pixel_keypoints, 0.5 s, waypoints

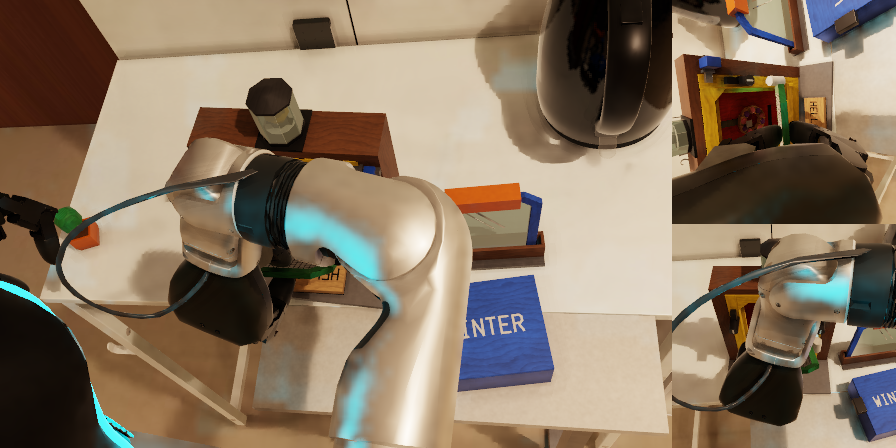R -51 41 640, 49 -25 84, -3 95 30, 4, tips -28 80 123, -24 92 119, -56 44 54. L -299 46 671, 46 61 65, 58 -76 30, 28, tips 7 67 131, 3 101 134, 43 41 59. Camera 708, -20 -47 -86

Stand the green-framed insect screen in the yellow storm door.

R366616506450539505449568503i500501500m500500500 L120455500222537502183601498t500500500i500500500
